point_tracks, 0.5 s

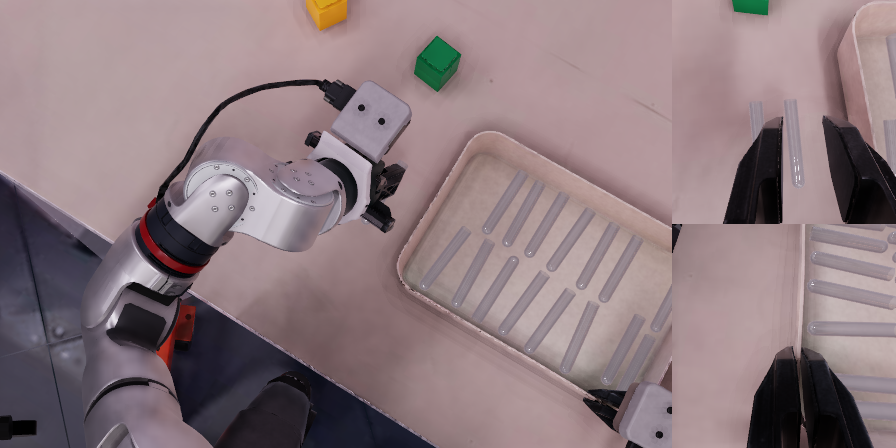R 233 158 868, -64 -24 73, 46 -88 10, 4. L 46 -54 898, 48 -23 85, 78 55 -29, 22. Camera 922, 0 -26 -97
0: (722.4, 457.0, 0.780)
1: (591.9, 412.9, 0.867)
2: (603.3, 388.8, 0.869)
10: (322.5, 192.4, 0.797)
11: (404.7, 178.3, 0.892)
12: (368.0, 153.8, 0.905)

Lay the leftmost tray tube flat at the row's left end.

0: (722.4, 457.0, 0.780)
1: (593.0, 411.0, 0.867)
2: (602.6, 390.7, 0.869)
10: (385.4, 247.7, 0.783)
11: (469.3, 223.5, 0.873)
12: (432.5, 194.6, 0.885)
